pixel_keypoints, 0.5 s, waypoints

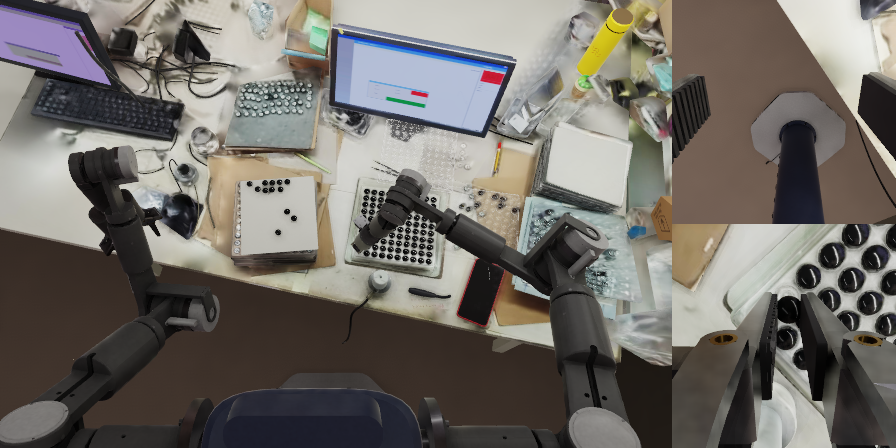R 69 50 1357, -13 21 97, 78 -59 23, 13. L -449 47 1227, -1 43 90, 75 -60 29, 75. Camera 1356, -1 -36 -93

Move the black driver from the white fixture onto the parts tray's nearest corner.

R536516503523534503530524502 L289496500
